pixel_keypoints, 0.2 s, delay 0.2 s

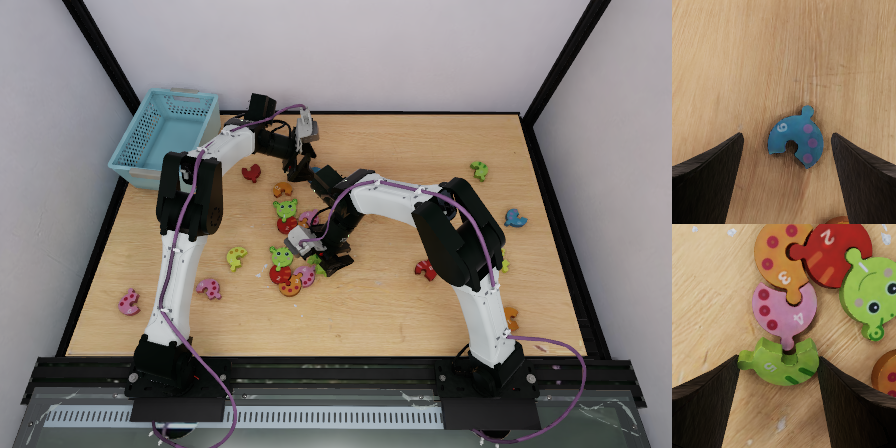R -37 92 897, -53 72 45, -62 -68 39, 62. L -58 -156 1022, 87 16 47, 9 88 -46, 72. Camera 849, 0 -50 -86

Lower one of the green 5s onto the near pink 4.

R511507497492578501475547495 L438406518481446514478402520
